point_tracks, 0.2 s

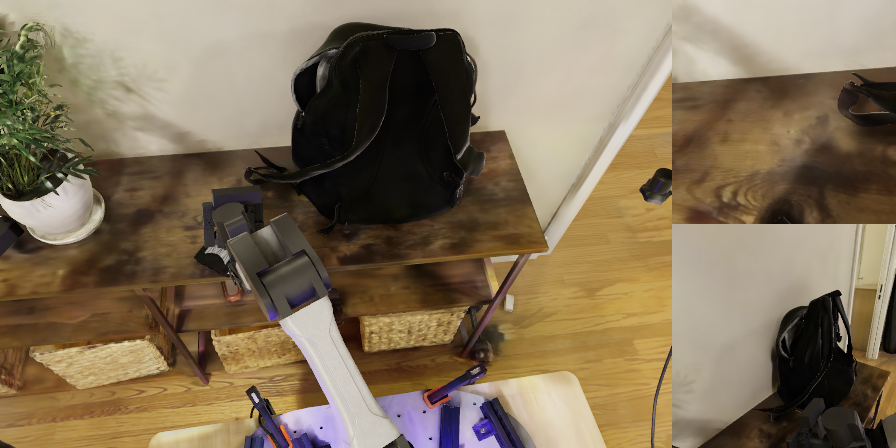R -232 3 1147, -33 -51 80, 94 -11 32, 70. Camera 999, 1 -54 -84
0: (239.1, 256.3, 1.052)
1: (207.9, 227.8, 1.133)
2: (249.7, 223.3, 1.162)

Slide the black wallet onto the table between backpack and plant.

0: (219.7, 266.2, 1.051)
1: (193.2, 237.4, 1.138)
2: (235.4, 235.7, 1.164)
